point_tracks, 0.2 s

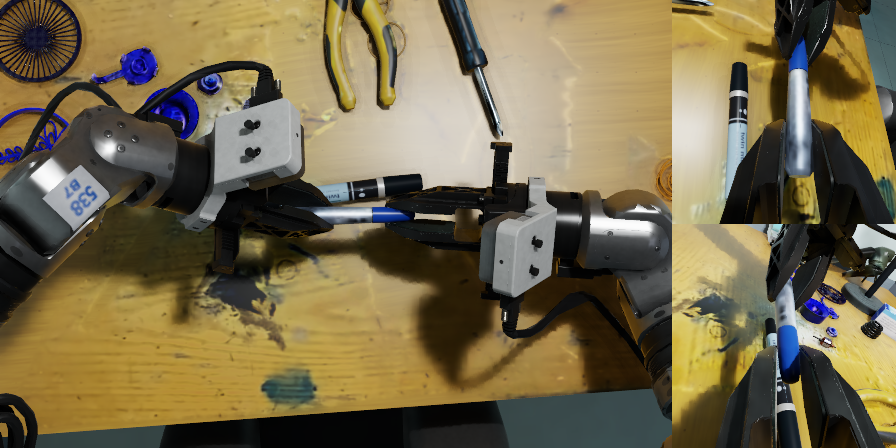R 49 -7 648, -98 -6 17, 1 -95 -32, 11. L -13 -7 643, 81 22 55, 4 90 -43, 13. Camera 721, 2 -7 -100
0: (564.6, 225.1, 0.627)
1: (400.1, 234.4, 0.653)
2: (401.3, 195.0, 0.643)
10: (172.3, 174.0, 0.577)
11: (319.4, 234.8, 0.636)
12: (317.9, 195.2, 0.650)

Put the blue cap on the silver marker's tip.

0: (566.7, 226.8, 0.627)
1: (402.6, 227.9, 0.653)
2: (403.5, 202.7, 0.647)
10: (169.8, 174.1, 0.578)
11: (315.8, 226.6, 0.640)
12: (314.5, 202.8, 0.649)
